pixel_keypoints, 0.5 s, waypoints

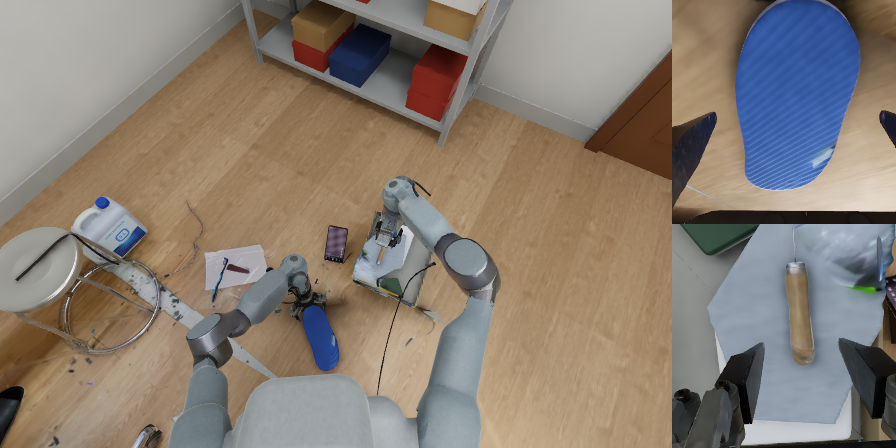R 179 73 1320, -2 53 85, -93 -33 18, 51. L -92 356 1412, 16 70 70, 90 -40 19, 101. Camera 1481, -2 -45 -89

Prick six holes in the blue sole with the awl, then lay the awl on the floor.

R552512521558542520537531520 L471617525492631523465652523
